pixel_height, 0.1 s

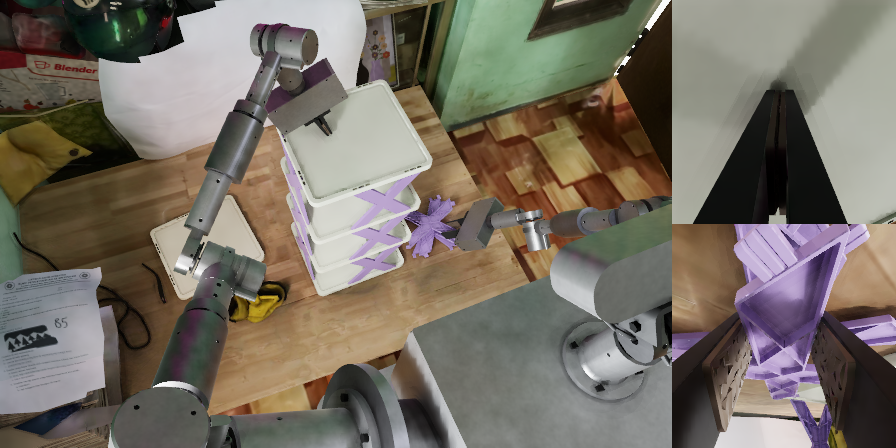R 337 1367 707, -51 82 27, -48 0 -88, 31. L -22 874 696, 32 94 15, 86 -35 36, 0. Base. Camera 1408, 0 88 47, 100 0 0

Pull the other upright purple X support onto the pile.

R450233033499500500469 L325129532499500501500 B500500500
